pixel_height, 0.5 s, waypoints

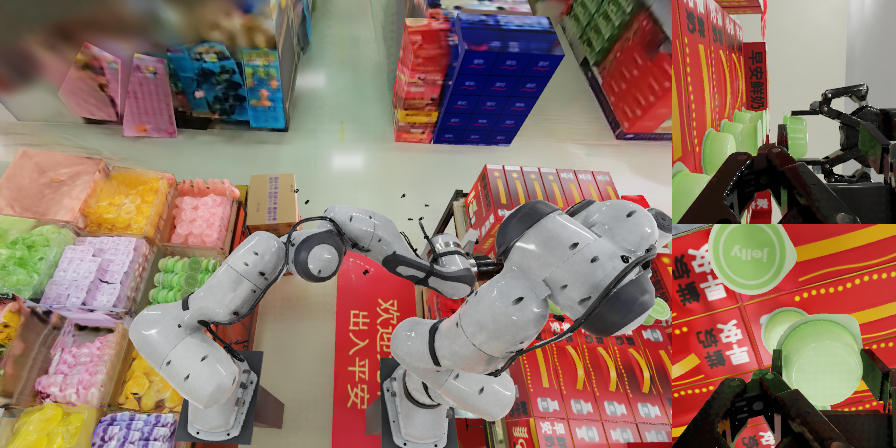R 702 1005 403, 0 100 0, 29 0 96, 62. L 575 991 449, 99 0 10, 0 -100 0, 59. Camera 1321, 1 86 51, 100 -1 0

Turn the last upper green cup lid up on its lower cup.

R549266328500470500478 L527265330500500500499
